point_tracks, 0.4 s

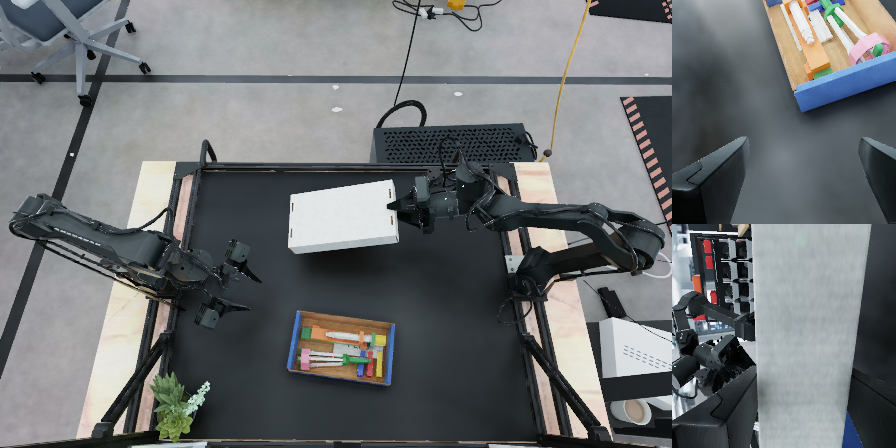R 135 -30 946, -96 10 24, 26 41 87, 42. L -191 156 896, 72 41 56, -38 91 -18, 60. Camera 1025, 0 -42 -91
0: (445.6, 205.4, 0.917)
1: (391.3, 205.3, 0.919)
2: (395.0, 217.0, 0.973)
10: (202.0, 275.9, 0.829)
11: (243.2, 310.9, 0.889)
12: (258.1, 277.3, 0.903)

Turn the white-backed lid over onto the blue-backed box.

0: (445.6, 205.5, 0.917)
1: (392.6, 209.4, 0.938)
2: (393.8, 213.2, 0.955)
10: (199.6, 287.5, 0.823)
11: (243.5, 321.7, 0.878)
12: (256.4, 286.6, 0.897)
